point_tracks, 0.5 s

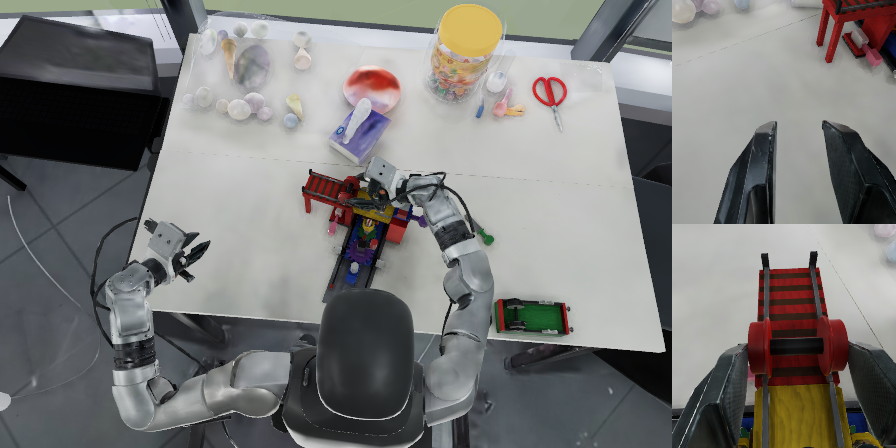R 40 -73 961, -82 -7 57, 34 -86 38, 54. L -261 31 871, 48 -45 75, 82 53 -20, 25. Camera 993, 2 -39 -92
0: (406.0, 191.2, 0.893)
1: (349.1, 204.3, 0.947)
2: (360.1, 175.5, 0.975)
10: (151.2, 273.8, 0.781)
11: (209.2, 246.7, 0.866)
12: (191.5, 234.1, 0.876)

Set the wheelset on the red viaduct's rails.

0: (406.7, 189.4, 0.893)
1: (350.8, 200.4, 0.949)
2: (359.5, 176.9, 0.972)
10: (151.1, 273.8, 0.781)
11: (209.2, 246.7, 0.866)
12: (191.6, 234.1, 0.876)
